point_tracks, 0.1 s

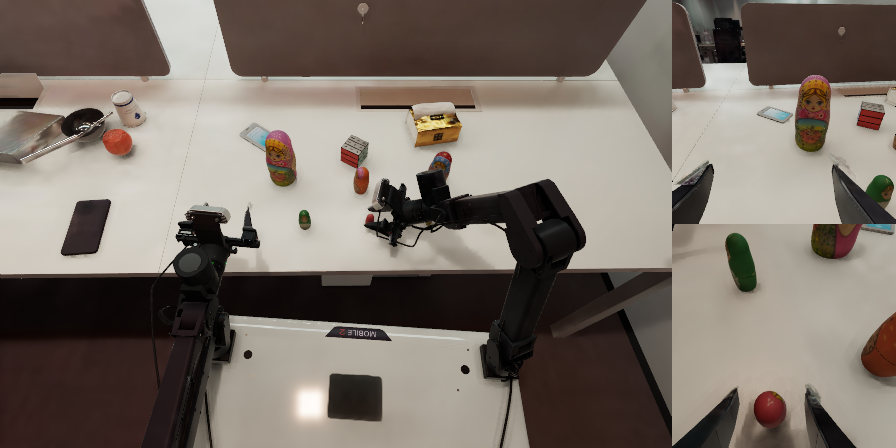R 90 -17 977, -82 10 56, 24 -83 50, 44. L -236 -28 834, 9 -82 56, 100 9 -2, 88. Camera 866, 1 -51 -86
0: (415.7, 211.7, 0.910)
1: (368.9, 227.8, 0.961)
2: (373.7, 207.3, 0.993)
10: (212.5, 259.5, 0.767)
11: (251.8, 213.4, 0.833)
12: (202.6, 208.9, 0.835)

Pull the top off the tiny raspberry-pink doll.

0: (415.6, 211.7, 0.910)
1: (370.4, 220.9, 0.972)
2: (372.3, 213.3, 0.984)
